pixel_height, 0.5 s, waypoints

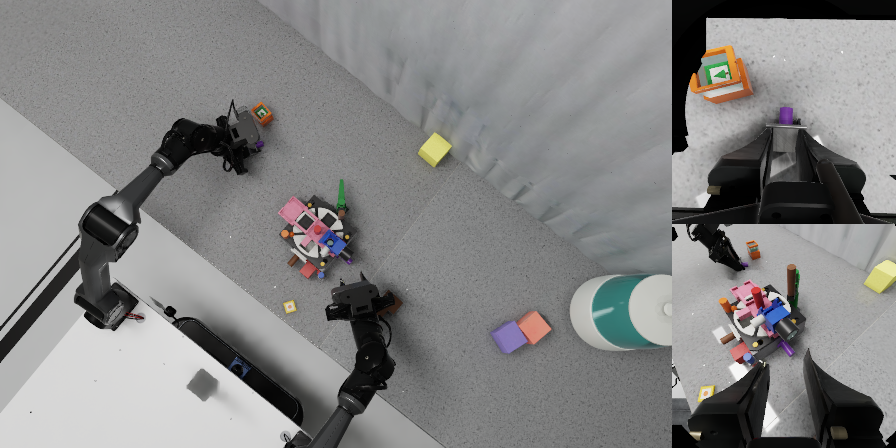R 49 1382 102, -18 64 75, 97 0 24, 35. L -195 1489 432, 45 87 18, 38 0 -93, 23. Camera 1503, 1 99 16, 100 -1 0

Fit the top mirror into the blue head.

R345283132491520527499 L251157051517509497477
